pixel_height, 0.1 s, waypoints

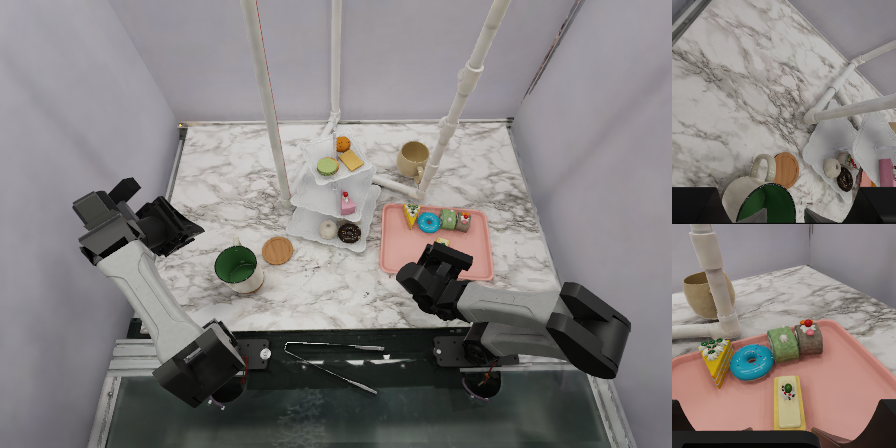R 269 911 398, 35 33 88, 92 7 -40, 51. L -307 718 373, 22 69 69, 77 -56 32, 32. Camera 961, 0 87 49, 100 0 0

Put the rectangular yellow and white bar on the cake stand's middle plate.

R439262031489494485499 L195235243500500500501
